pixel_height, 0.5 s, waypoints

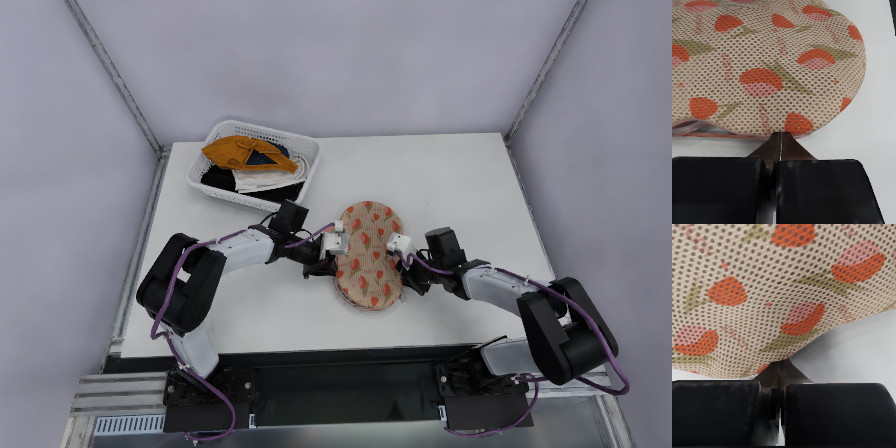R 163 932 411, -59 73 34, 50 1 87, 0. L -9 893 418, 84 53 -9, -7 -6 -100, 0. Camera 953, -1 85 53, 100 1 0

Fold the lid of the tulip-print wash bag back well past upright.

R401279023501499502500 L343264092505501497500
